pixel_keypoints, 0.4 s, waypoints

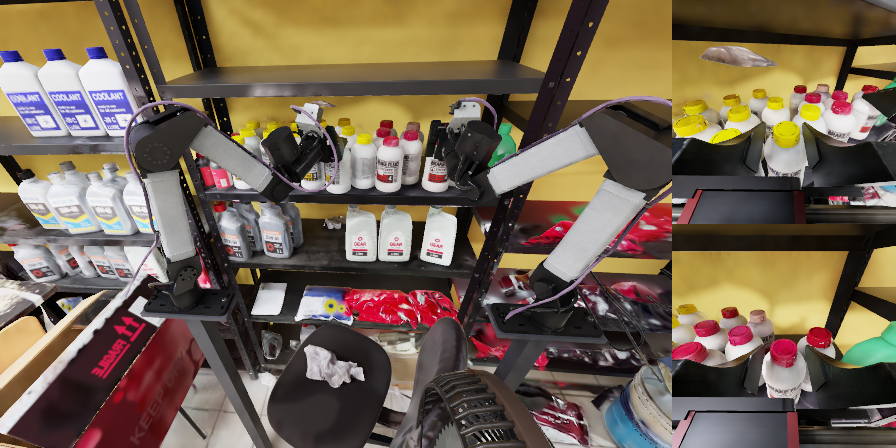R 299 -235 795, 9 -75 65, 99 3 -10, 64. L -4 -239 807, 50 -74 45, 84 30 -45, 58. Camera 443, -3 -81 -59

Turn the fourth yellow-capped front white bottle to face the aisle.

R615411502589371500623371502 L475416505512380497490372503
